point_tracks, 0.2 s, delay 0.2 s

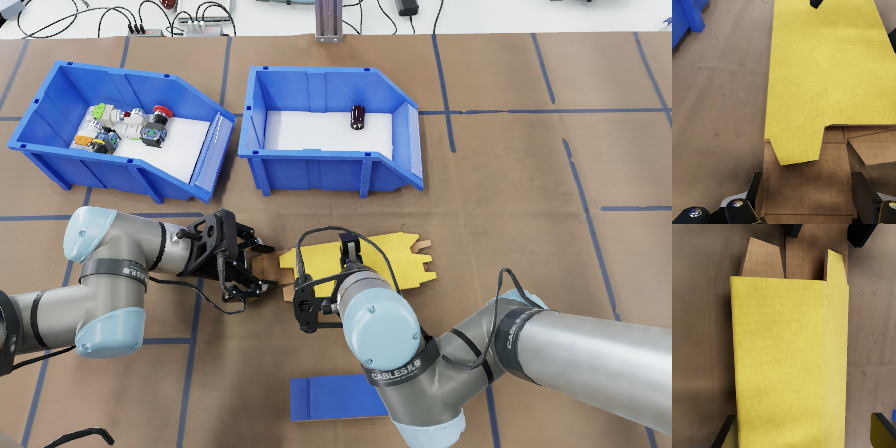R 23 84 772, -8 -9 99, -13 -99 -10, 88. L -117 77 808, 70 21 69, 16 89 -43, 64. Camera 771, 0 -44 -90
0: (358.2, 289.5, 0.653)
1: (353.3, 303.4, 0.778)
2: (345.2, 242.1, 0.767)
10: (211.7, 256.8, 0.726)
11: (273.4, 289.6, 0.790)
12: (268.6, 245.8, 0.826)

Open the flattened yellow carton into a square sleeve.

0: (355.1, 266.2, 0.652)
1: (352.2, 294.7, 0.769)
2: (343.3, 232.3, 0.774)
10: (211.7, 256.7, 0.725)
11: (273.2, 288.0, 0.791)
12: (268.8, 247.2, 0.825)
